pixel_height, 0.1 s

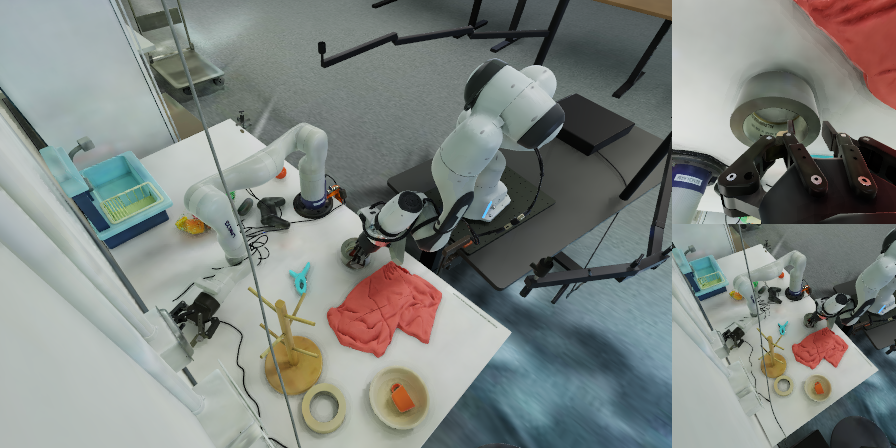R 53 1008 712, -42 90 9, -21 0 -98, 40. Camera 1049, 0 76 65, 100 0 0

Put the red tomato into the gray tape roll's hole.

R360248091501501496501
